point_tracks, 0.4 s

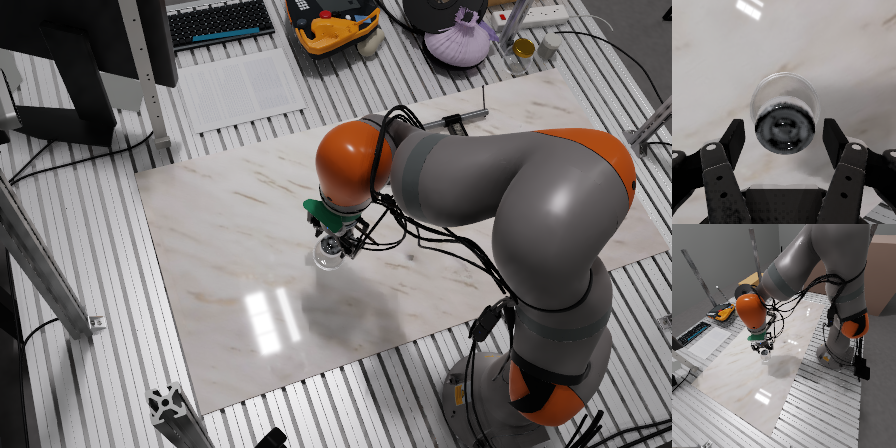R -9 44 1390, -12 43 90, 74 63 -21, 70. Camera 1348, 11 -43 -90
0: (338.1, 220.6, 1.282)
1: (316.9, 230.9, 1.399)
2: (346.9, 256.8, 1.381)

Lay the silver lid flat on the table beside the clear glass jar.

0: (338.1, 221.3, 1.284)
1: (326.1, 238.5, 1.396)
2: (338.1, 250.8, 1.387)
